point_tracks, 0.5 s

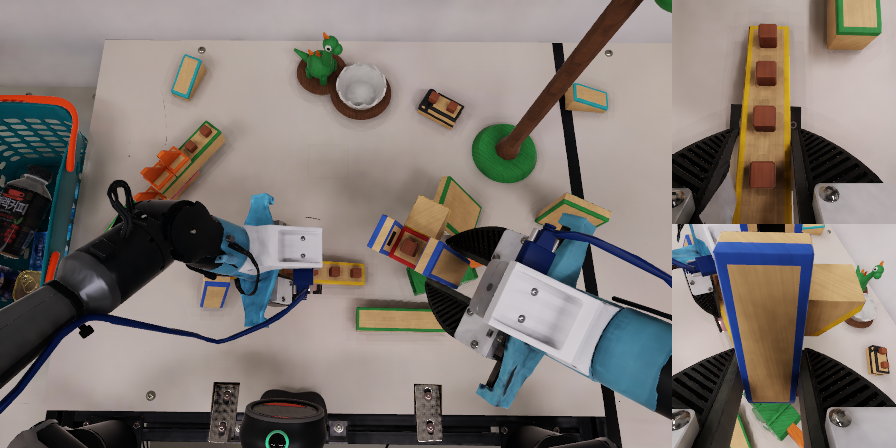R 110 42 453, -57 -28 77, 43 -90 -1, 31. L -53 66 659, 45 25 86, 0 96 -27, 32. Camera 690, 0 -28 -96
0: (569.4, 322.6, 0.360)
1: (438.8, 291.9, 0.453)
2: (461.3, 244.3, 0.453)
10: (245.4, 254.7, 0.555)
11: (297.4, 289.4, 0.652)
12: (298.3, 252.8, 0.666)

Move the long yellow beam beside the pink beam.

0: (569.3, 322.6, 0.360)
1: (445.6, 277.5, 0.453)
2: (454.5, 258.7, 0.453)
10: (236.9, 250.0, 0.525)
11: (295.0, 272.8, 0.625)
12: (294.7, 258.1, 0.630)
